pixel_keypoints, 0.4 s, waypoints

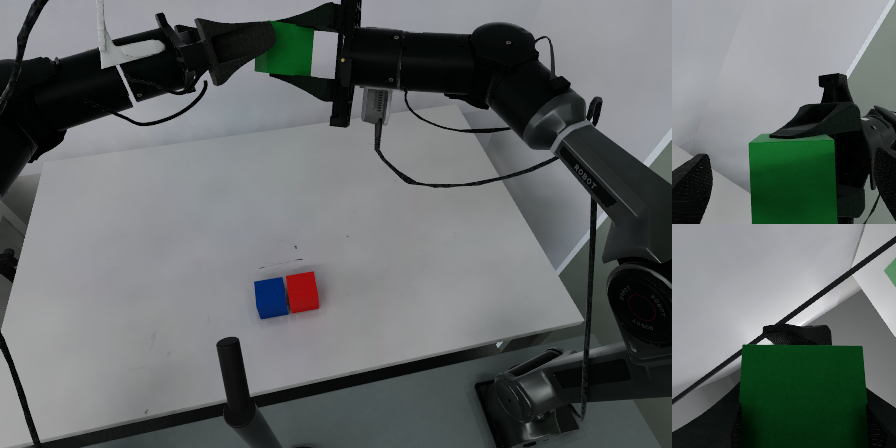R -56 -186 461, -98 -14 16, -9 94 32, 48. L -92 -190 443, 87 -39 31, 45 33 -83, 93. Camera 700, -1 -59 -81

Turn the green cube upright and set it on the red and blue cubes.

R579271491469277552473308528 L265293485403245481376245493
